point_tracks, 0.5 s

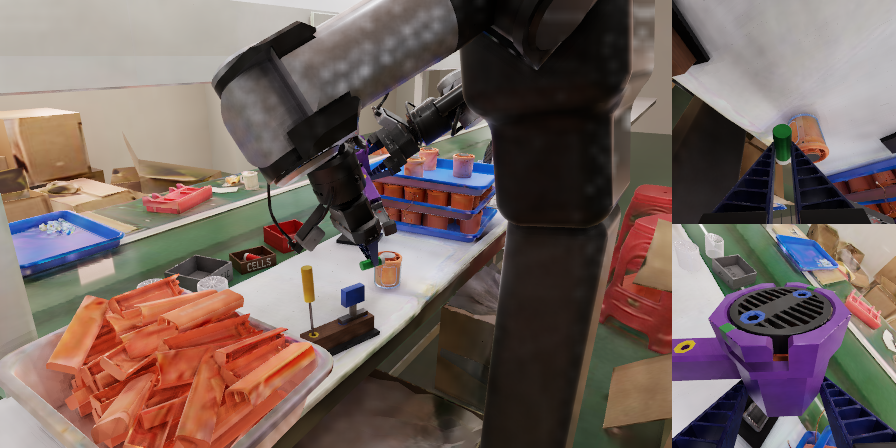R 50 -126 1097, -85 51 14, -29 -67 68, 68. L 67 68 873, 31 81 49, -43 -34 84, 17. Camera 439, -1 -94 -34
0: (401.3, 143.0, 1.080)
1: (363.4, 181.7, 1.067)
2: (351.3, 159.6, 1.127)
10: (352.7, 207.2, 0.814)
11: (366.6, 256.4, 0.889)
12: (376.5, 264.5, 0.857)

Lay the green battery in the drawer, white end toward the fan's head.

0: (383.3, 144.2, 1.123)
1: (337.0, 164.2, 1.143)
2: (337.5, 152.1, 1.174)
10: (325.8, 173.7, 0.838)
11: (338.2, 209.5, 0.939)
12: (347.2, 211.3, 0.930)
